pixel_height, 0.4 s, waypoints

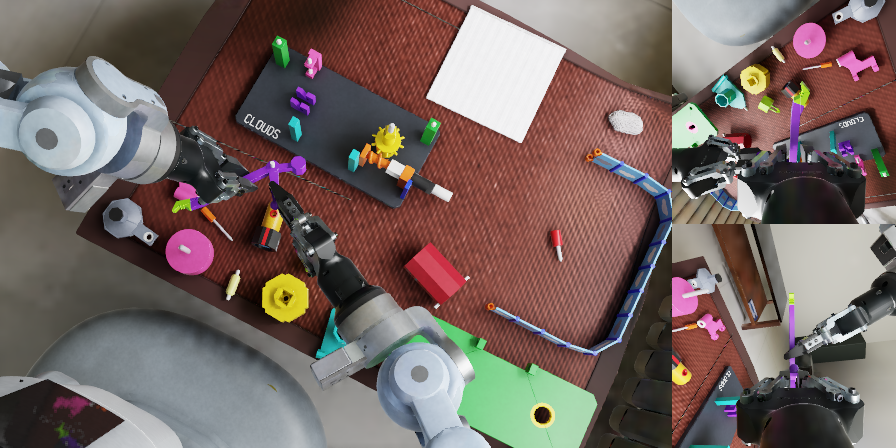R -75 895 178, -57 20 80, 1 -97 25, 11. L -110 900 192, 43 90 1, -48 22 85, 21. Camera 1118, 0 99 15, 100 0 0

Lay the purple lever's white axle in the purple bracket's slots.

R284179211489508503489 L231176250500500500501
